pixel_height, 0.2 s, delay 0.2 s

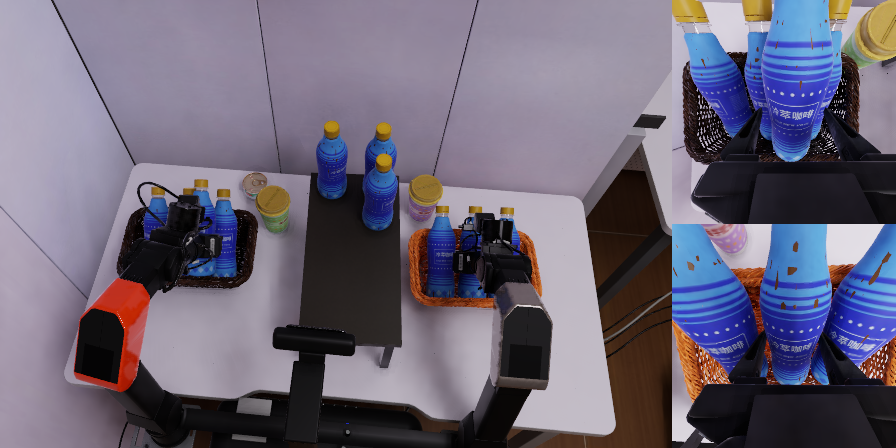R 318 1175 597, 3 83 55, 100 -1 -5, 66. L -299 1115 617, 1 77 63, 100 3 -4, 83. Camera 1262, 0 86 51, 100 0 0

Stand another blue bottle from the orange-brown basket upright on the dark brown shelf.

R474259088500500500480 L200238147500500500461
